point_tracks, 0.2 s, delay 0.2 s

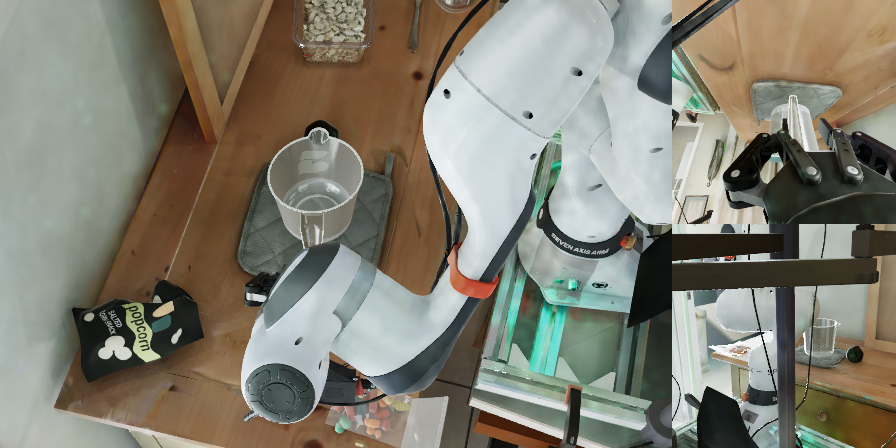R -42 68 1126, 3 -27 96, -100 -4 3, 48. Camera 1122, 0 -49 -87
0: (297.9, 307.1, 1.011)
1: (330.2, 275.1, 1.125)
2: (279.6, 273.2, 1.127)

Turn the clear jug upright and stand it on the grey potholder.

0: (293.9, 279.9, 0.952)
1: (331.9, 273.1, 1.071)
2: (269.4, 270.8, 1.073)
